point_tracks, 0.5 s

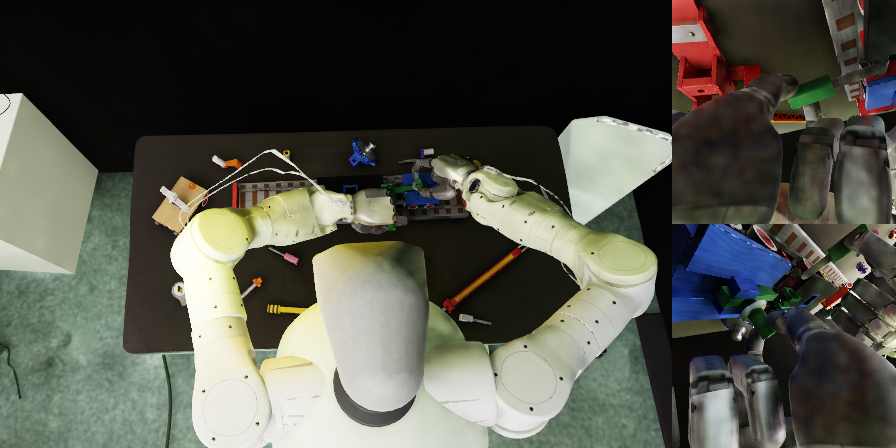R 202 -104 1290, -65 25 72, 2 95 -32, 12, tips -28 -87 195, -25 -103 195, -15 -76 100, 4 -80 92, 22 -87 79. L 140 5 1288, 39 28 88, 87 -43 -25, 16, tips -31 92 191, -30 115 191, -12 79 97, 5 80 91, 24 86 80. Camera 1301, -1 -32 -95
0: (455.3, 166.7, 1.203)
1: (416.0, 176.8, 1.295)
2: (417.0, 188.6, 1.285)
3: (-0.028, -0.087, 0.195)
4: (-0.025, -0.103, 0.195)
5: (-0.015, -0.076, 0.100)
6: (0.004, -0.080, 0.092)
7: (0.022, -0.087, 0.079)
10: (376.5, 211.7, 1.182)
11: (398.0, 223.0, 1.284)
12: (385.3, 229.0, 1.292)
13: (-0.031, 0.092, 0.191)
14: (-0.030, 0.115, 0.191)
15: (-0.012, 0.079, 0.097)
16: (0.005, 0.080, 0.091)
17: (0.024, 0.086, 0.080)

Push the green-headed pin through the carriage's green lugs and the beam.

0: (460.8, 168.4, 1.212)
1: (418.0, 179.0, 1.291)
2: (418.5, 186.4, 1.285)
3: (-0.028, -0.086, 0.195)
4: (-0.026, -0.104, 0.195)
10: (376.5, 211.7, 1.182)
11: (395.2, 224.3, 1.285)
12: (388.1, 227.7, 1.290)
